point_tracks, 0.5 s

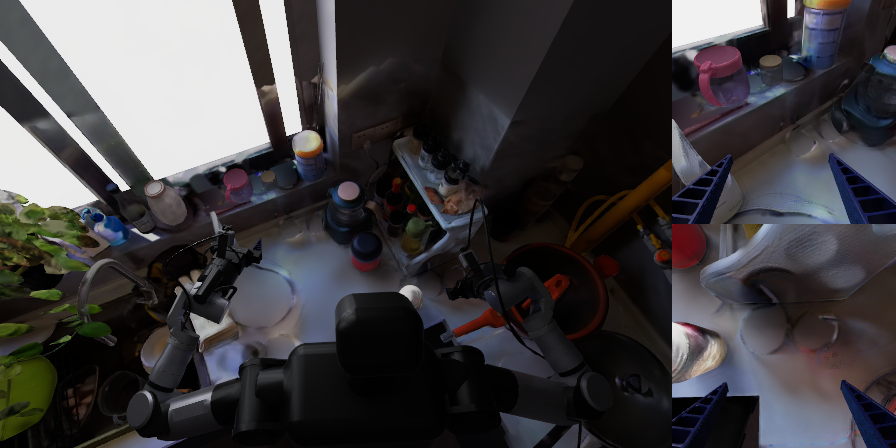R 399 187 1234, -16 4 99, 92 -35 17, 102. L -279 40 1208, 22 -60 77, 97 20 -13, 89. Camera 1352, -2 -48 -88
0: (482.0, 287.6, 1.116)
1: (444.9, 290.3, 1.224)
2: (478.5, 275.8, 1.244)
10: (229.5, 263.4, 1.116)
11: (262.7, 240.6, 1.201)
12: (229.7, 233.6, 1.215)

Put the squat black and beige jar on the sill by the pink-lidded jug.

0: (482.0, 287.6, 1.116)
1: (444.8, 290.3, 1.224)
2: (478.6, 275.7, 1.244)
10: (249.9, 271.4, 1.121)
11: (286.9, 253.9, 1.202)
12: (254.1, 241.1, 1.225)
